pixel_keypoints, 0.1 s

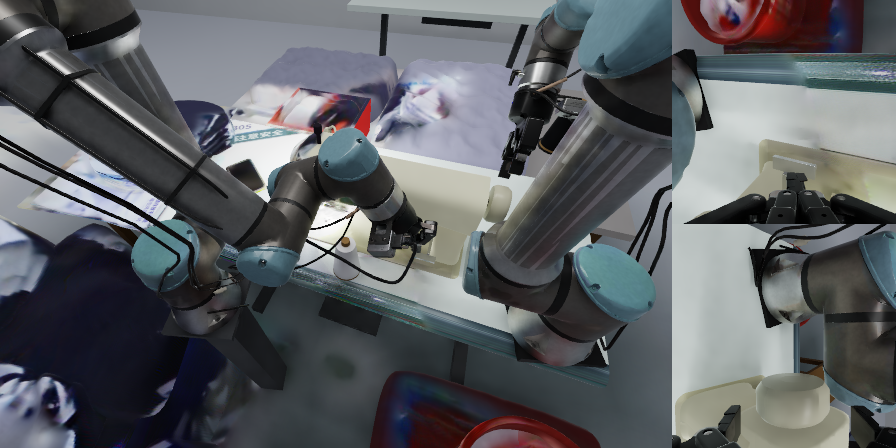R 357 -98 638, -25 96 15, -29 7 -95, 87. L 170 46 650, 51 47 72, -82 4 56, 1. Camera 664, -5 -62 -78

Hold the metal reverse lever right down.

R690345503665435501678428501 L559491500576532497583532503
